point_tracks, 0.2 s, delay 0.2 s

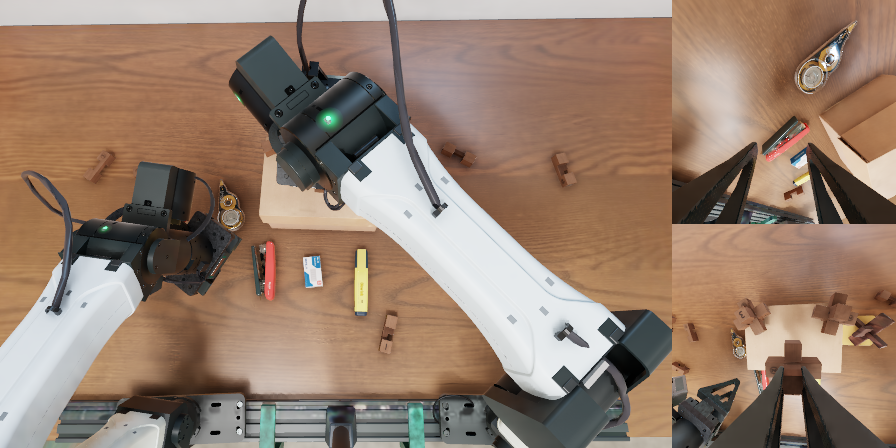R -18 -82 530, -4 -10 99, 100 7 5, 18. L -180 49 628, 18 9 98, 56 -83 -2, 52. Camera 705, -1 -25 -97
0: (323.8, 156.3, 0.411)
1: (308.7, 162.0, 0.529)
2: (336.4, 164.1, 0.531)
10: (180.9, 253.1, 0.511)
11: (235.9, 236.1, 0.627)
12: (211.1, 273.2, 0.629)

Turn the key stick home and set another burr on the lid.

0: (323.7, 147.0, 0.426)
1: (315.6, 157.4, 0.546)
2: (330.0, 158.1, 0.547)
10: (174.2, 256.9, 0.532)
11: (205.0, 228.5, 0.652)
12: (177.5, 262.7, 0.648)
